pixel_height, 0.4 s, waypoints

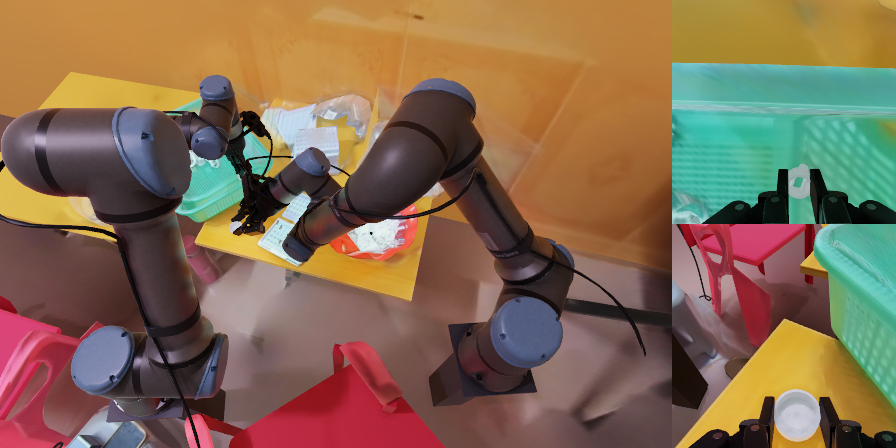R -280 946 565, -74 64 -18, -23 0 97, 37. L -290 939 744, 0 100 -1, 64 0 -77, 19. Camera 964, -1 86 52, 100 1 0

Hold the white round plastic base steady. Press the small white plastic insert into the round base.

R237226018500500500463 L239167050500500500481
